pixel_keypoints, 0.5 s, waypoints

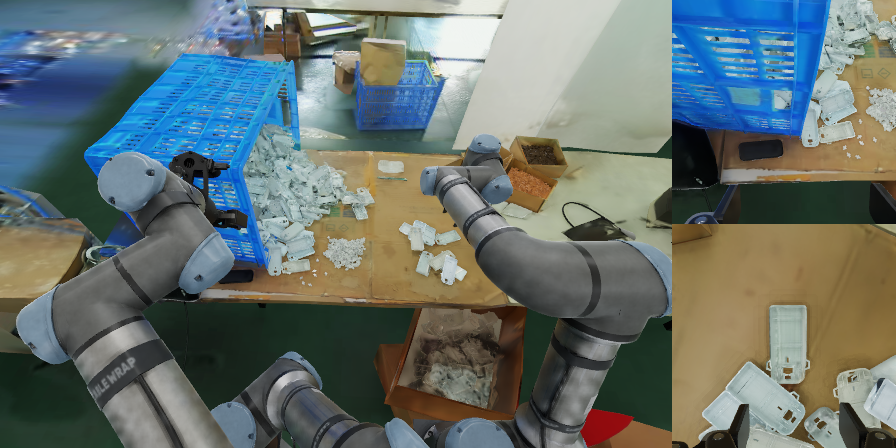R 397 -21 1110, -3 63 78, 33 74 -59, 64. L -256 2 709, 1 18 98, 100 4 -1, 88. Camera 982, 2 -63 -78

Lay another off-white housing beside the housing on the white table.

R625464534608488528619510534
